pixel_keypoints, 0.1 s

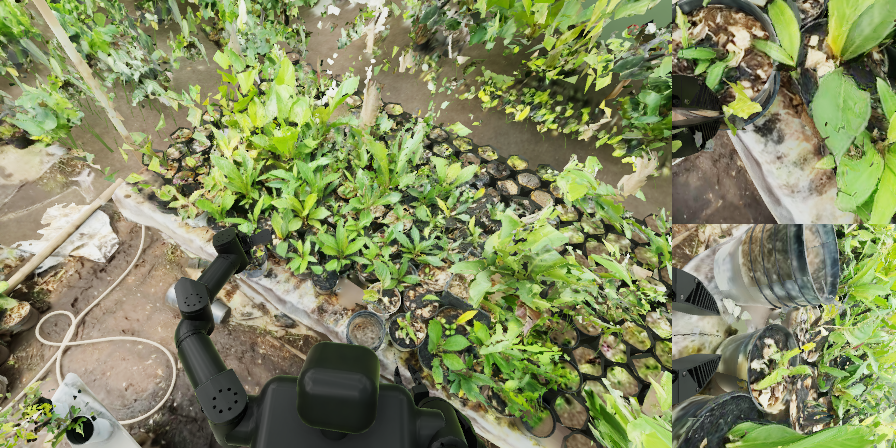R 242 520 1334, -15 -50 86, 99 -13 9, 37. L -341 150 1515, 6 37 93, 39 85 -37, 6. Camera 1504, 1 -56 -83

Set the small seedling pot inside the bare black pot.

R578761500558719500576714500 L409546513418562514417558511
